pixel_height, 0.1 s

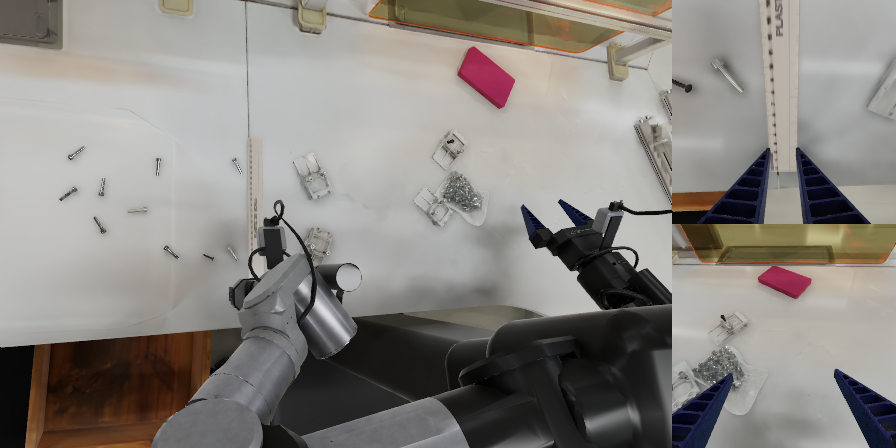R 765 747 130, -15 57 81, 99 3 16, 103. L 199 852 -42, 1 100 5, 100 -1 3, 27. Camera 866, 38 92 9, 93 -38 0

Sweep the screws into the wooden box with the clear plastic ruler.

L243294014500500500489
